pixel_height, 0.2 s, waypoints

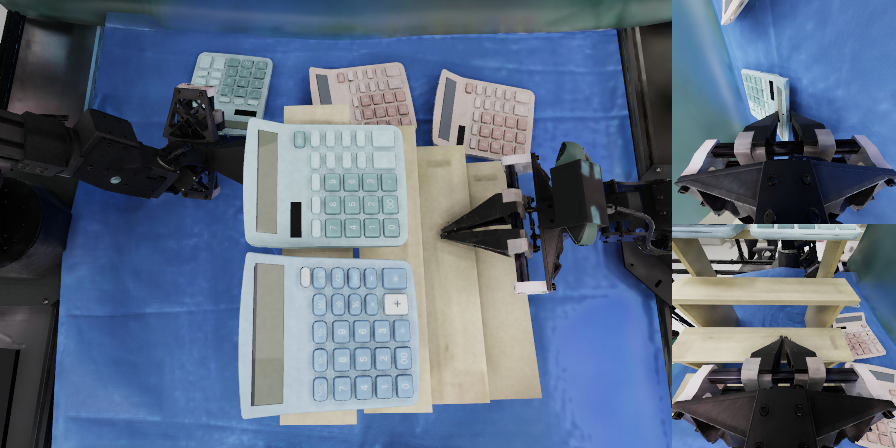R 122 551 124, -92 40 -1, -2 -1 100, 0. L -204 652 310, 8 77 63, -9 64 -77, 17. Camera 680, -3 97 24, 100 4 0

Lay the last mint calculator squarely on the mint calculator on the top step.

R457234125500500498500 L214125039500501500483
